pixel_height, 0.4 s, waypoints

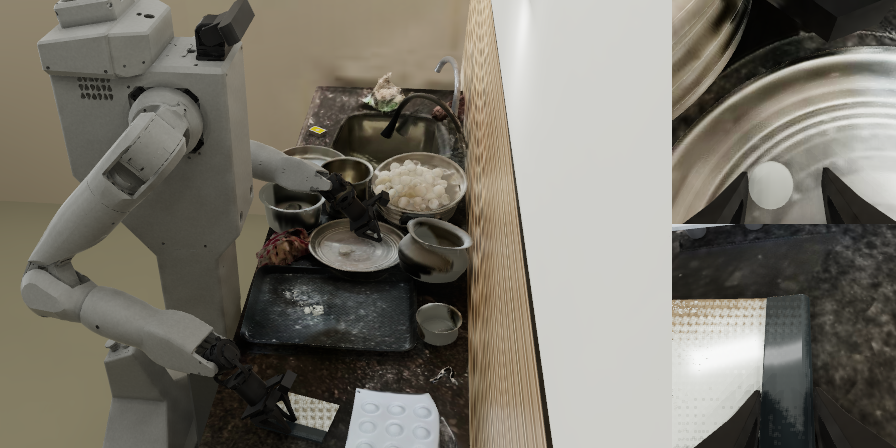R -102 1280 1113, 67 71 -21, -30 0 -95, 33. L 120 1280 1819, 63 78 -1, 1 -2 -100, 45. Camera 1299, 0 56 83, 100 0 0

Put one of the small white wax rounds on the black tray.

R288423019500499500494 L378234017502500500499
